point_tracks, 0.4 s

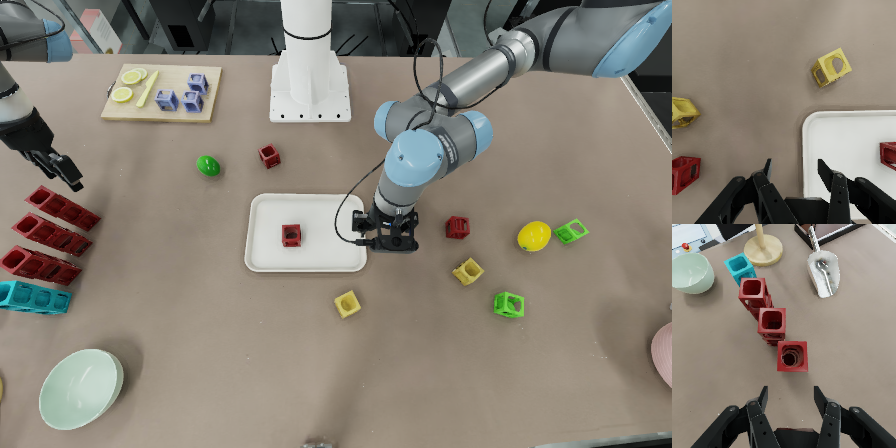R -621 -97 644, -16 60 78, -89 -43 15, 72. L 102 24 685, -4 40 91, -100 -4 -3, 72. Camera 700, 5 -41 -91
0: (29.1, 137.8, 0.551)
1: (80.5, 190.0, 0.638)
2: (50.7, 173.7, 0.651)
10: (388.1, 212.2, 0.575)
11: (359.0, 233.3, 0.684)
12: (396.5, 234.6, 0.686)

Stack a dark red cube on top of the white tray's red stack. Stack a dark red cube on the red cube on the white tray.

0: (28.9, 137.8, 0.551)
1: (80.3, 190.0, 0.638)
2: (50.6, 173.7, 0.651)
10: (470.0, 203.5, 0.590)
11: (428.7, 224.4, 0.700)
12: (465.5, 228.3, 0.699)
